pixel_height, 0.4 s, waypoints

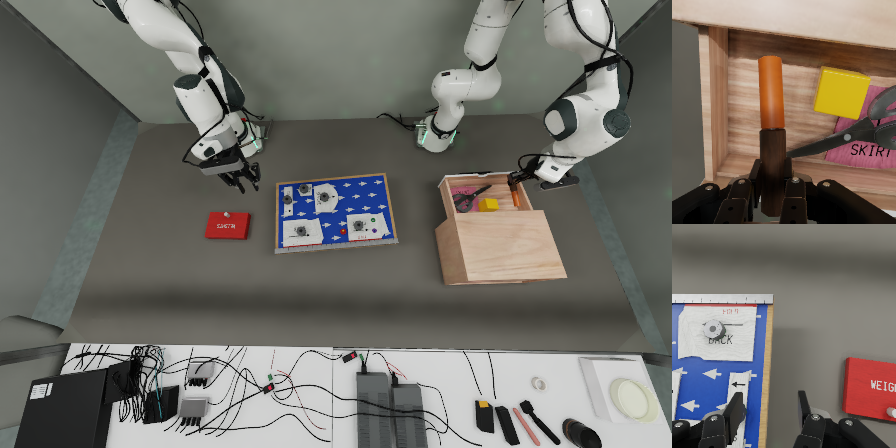R -346 719 394, 12 92 -37, -99 8 -12, 50. L 668 814 455, 0 99 11, -98 2 -18, 22. Camera 1054, -4 94 33, 100 4 0

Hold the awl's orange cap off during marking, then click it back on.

R206194381530507506501 L504187181477506497478
